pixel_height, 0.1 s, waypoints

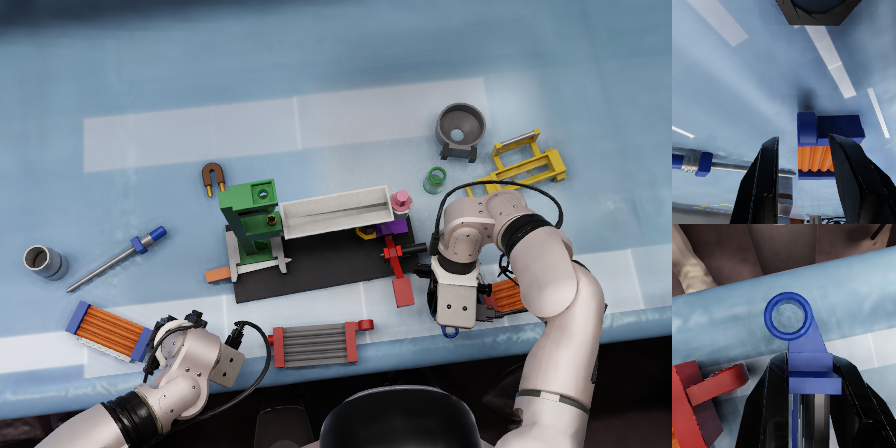R 152 926 137, -5 86 -50, -99 0 11, 19. L -242 915 101, -47 86 20, -37 1 -93, 29. Camera 952, 0 96 28, 100 0 0

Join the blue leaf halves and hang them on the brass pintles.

R444312025499499499481 L161338028498500499499
